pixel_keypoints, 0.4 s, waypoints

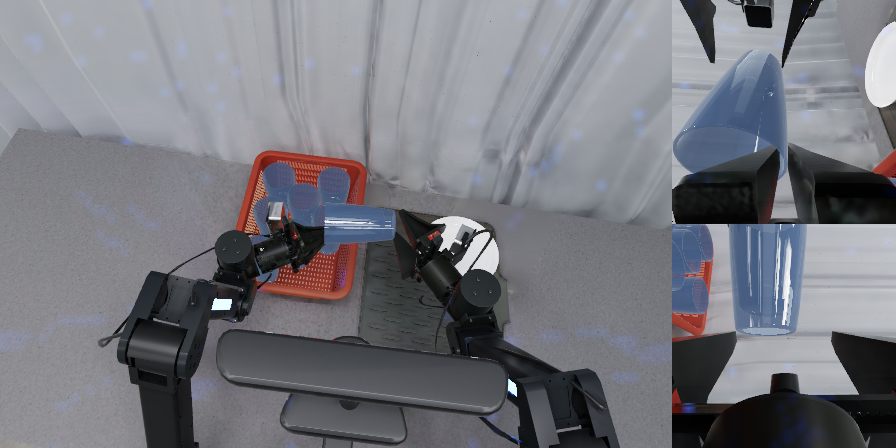R 115 7 864, -54 -74 39, 2 -48 -88, 83. L -11 15 913, 91 -36 21, 2 53 85, 6. Camera 1048, 2 -50 -87

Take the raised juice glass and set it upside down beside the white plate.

R625597506573542504583501507 L440550489502524479503517484
